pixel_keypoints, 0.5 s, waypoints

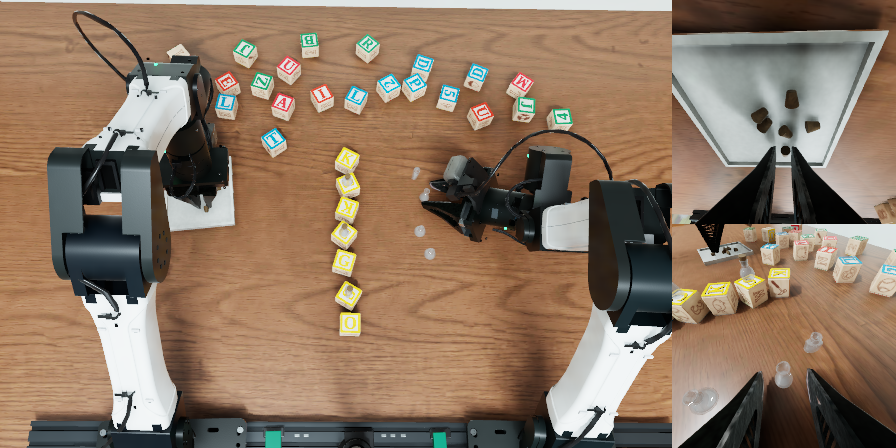R 157 -45 932, -84 -20 51, 40 -86 32, 38. L -210 -37 917, -1 55 84, 100 -7 5, 16. Camera 877, 2 -34 -94

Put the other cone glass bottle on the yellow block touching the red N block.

R665479505585483504600435506 L354394507383465507357467507
